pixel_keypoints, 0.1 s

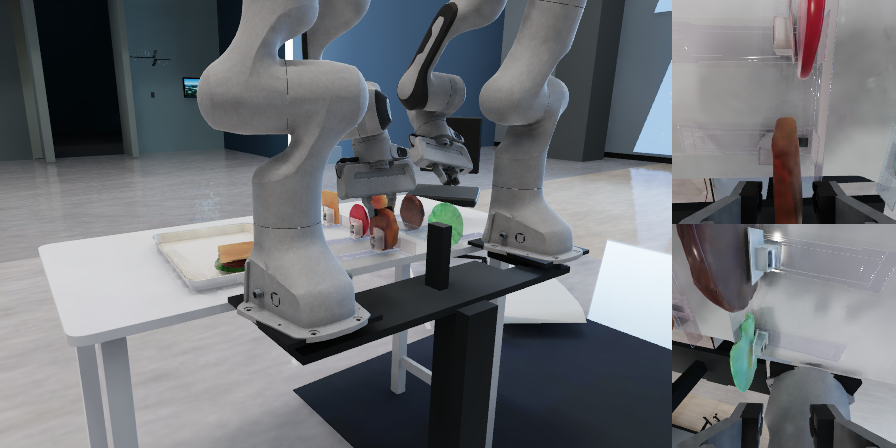R 291 -112 1267, 23 89 -40, 79 6 61, 29. L 103 -30 1134, 15 99 1, 85 -13 51, 33. Camera 349, 0 -97 -25

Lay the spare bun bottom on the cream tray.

R598377500606433498620436502 L537407500552482498538486503
